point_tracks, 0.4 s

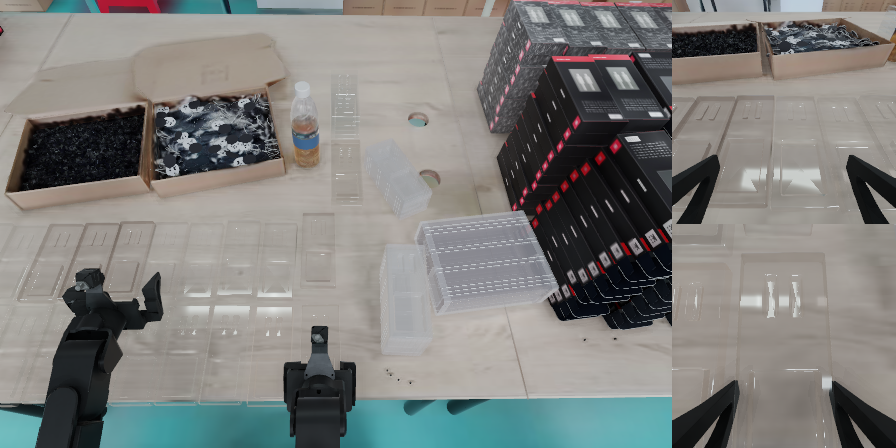R -28 256 709, -2 -6 100, 100 1 2, 70. L -381 102 732, -3 -60 80, 100 -1 4, 99. Camera 764, 2 -53 -85
0: (319.1, 401.9, 0.589)
1: (295.1, 367.7, 0.708)
2: (345.7, 367.5, 0.710)
10: (100.2, 332.6, 0.636)
11: (161.7, 278.7, 0.734)
12: (95.7, 279.6, 0.729)

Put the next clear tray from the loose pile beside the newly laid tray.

0: (319.2, 401.8, 0.594)
1: (299.1, 369.0, 0.713)
2: (342.9, 369.1, 0.715)
10: (99.5, 333.0, 0.637)
11: (161.0, 279.1, 0.735)
12: (95.1, 280.1, 0.731)
